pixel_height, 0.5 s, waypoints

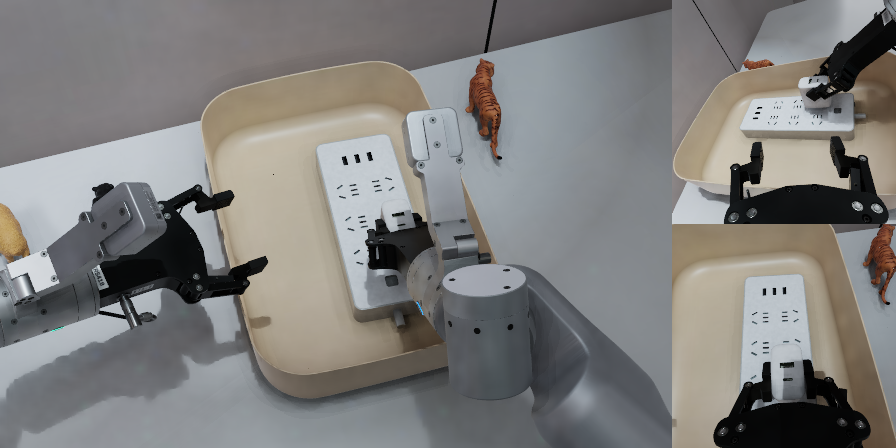R 63 727 475, -18 63 76, 98 2 21, 28. L -92 668 431, 81 28 51, 46 25 -85, 62. Camera 808, 0 83 55, 100 0 0

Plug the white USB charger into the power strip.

R400237068501500499472 L233235140500500500501
